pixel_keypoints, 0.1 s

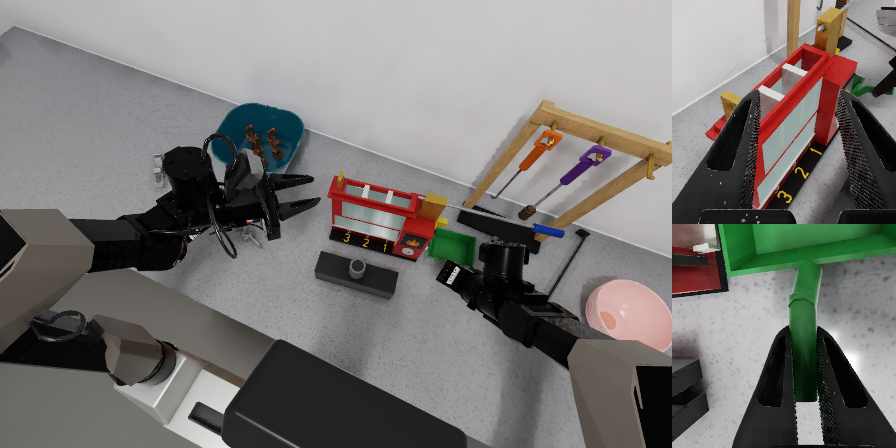R 251 113 686, -10 -10 99, 86 50 14, 14. L -44 -55 520, 94 -22 26, 31 86 -40, 40. Camera 727, 0 -42 -91

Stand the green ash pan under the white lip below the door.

R641603506607574506614580503 L400472500479475498469427502
